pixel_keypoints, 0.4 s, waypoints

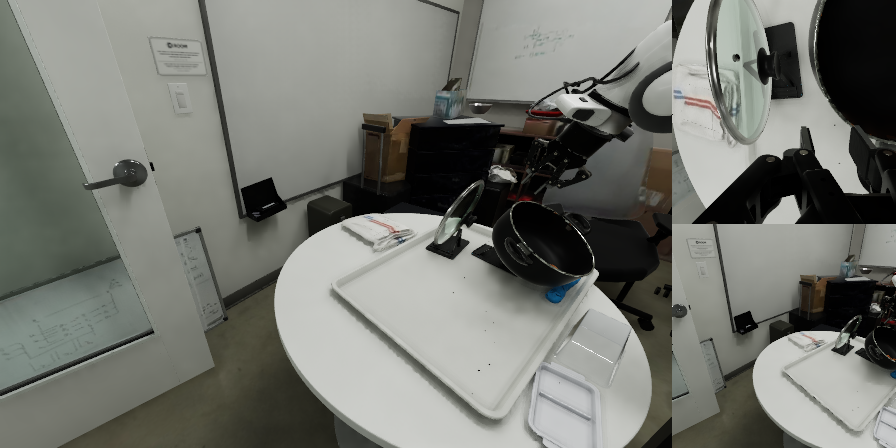R 490 -98 692, -23 61 76, 55 72 -42, 34. Camera 532, -1 -88 -47

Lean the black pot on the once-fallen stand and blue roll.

R741379482690430483706450486
